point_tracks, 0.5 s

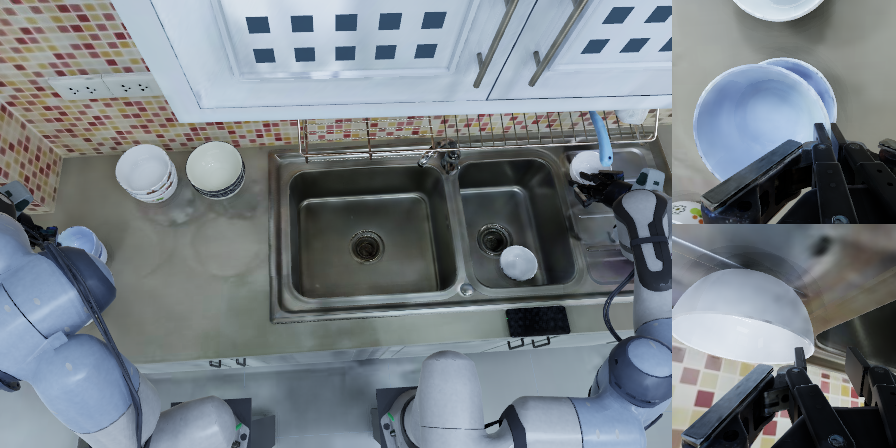R 675 -124 1286, -36 -40 84, -82 56 -9, 37. L -704 56 1156, 17 40 90, -98 10 15, 6. Camera 1210, 0 -35 -93
0: (615.7, 194.5, 1.185)
1: (586.0, 173.9, 1.289)
2: (570.2, 185.2, 1.284)
10: (16.7, 228.0, 1.047)
11: (50.3, 247.0, 1.157)
12: (59.6, 246.1, 1.154)

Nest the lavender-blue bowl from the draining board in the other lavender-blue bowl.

0: (615.7, 193.7, 1.196)
1: (587.1, 172.6, 1.298)
2: (571.2, 183.7, 1.295)
10: (23.1, 231.0, 1.073)
11: (54.2, 250.6, 1.182)
12: (61.6, 249.9, 1.179)
